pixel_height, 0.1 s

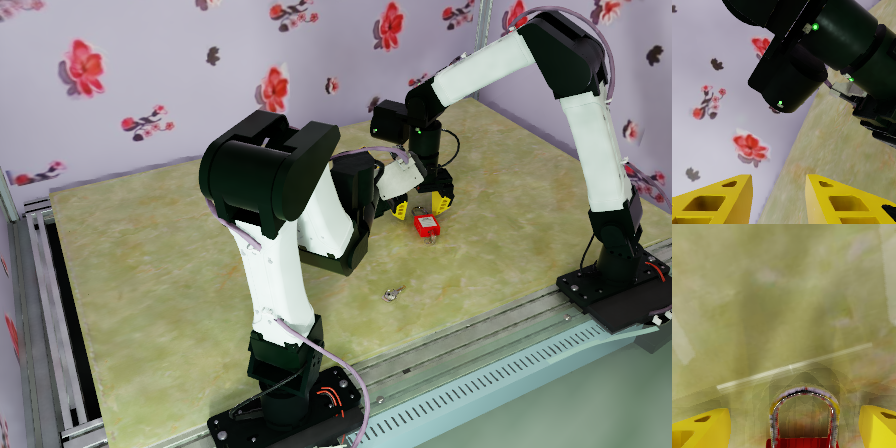R 162 677 993, 1 100 0, 98 -1 20, 63. L 56 505 875, 20 1 98, 54 83 -12, 26. Camera 693, 0 58 81, 100 0 0

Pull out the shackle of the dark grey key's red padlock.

R418210016500500500499 L370165188500500500501
